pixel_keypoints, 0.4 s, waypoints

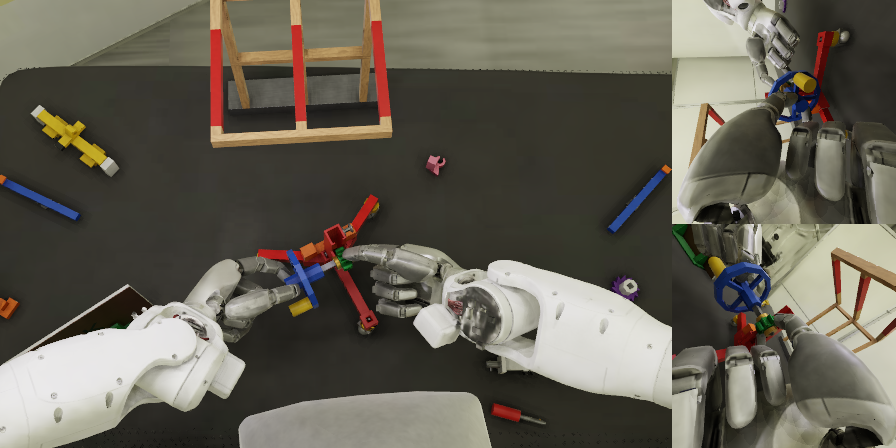R 18 45 925, -99 -14 -3, 5 -18 -98, 26, tips -49 -74 197, -46 -108 197, -28 -73 100, -8 -77 94, 10 -85 84. L -59 82 913, 88 1 47, -45 -29 84, 15, tips -45 82 191, -47 108 191, -28 77 99, -7 79 94, 11 85 83. Camera 1015, 0 -32 -95

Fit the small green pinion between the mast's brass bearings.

R599567499512551498514546503t500500500m500500500 L373590498457584492462592505t499499501i501498499r500500500
